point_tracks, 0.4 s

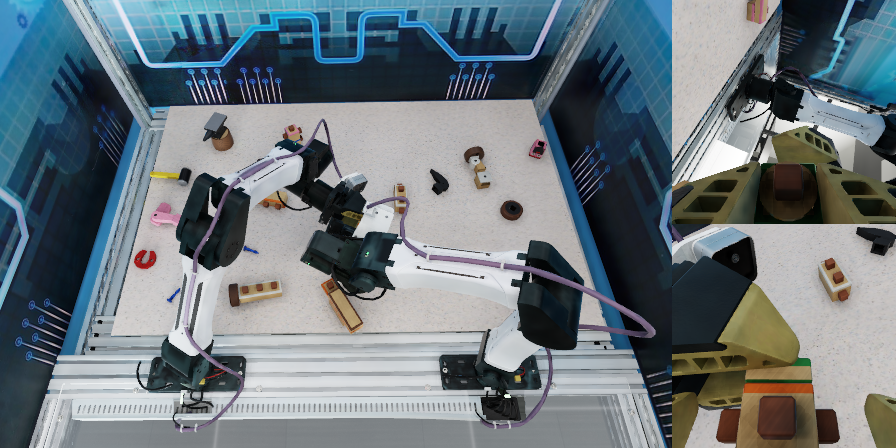R 53 22 869, 9 -36 93, 93 36 5, 93. L 59 -1 886, 84 54 -11, 27 -58 -77, 30. Camera 933, -2 -49 -87
0: (359.8, 260.0, 0.758)
1: (336.5, 224.6, 0.866)
2: (387.4, 244.6, 0.872)
10: (316.8, 193.3, 0.899)
11: (368.4, 216.6, 0.867)
12: (360.5, 230.5, 0.905)

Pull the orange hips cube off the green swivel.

0: (360.1, 260.5, 0.758)
1: (348.7, 229.8, 0.868)
2: (375.7, 240.4, 0.871)
10: (316.4, 193.0, 0.896)
11: (367.1, 218.0, 0.868)
12: (361.4, 228.4, 0.898)
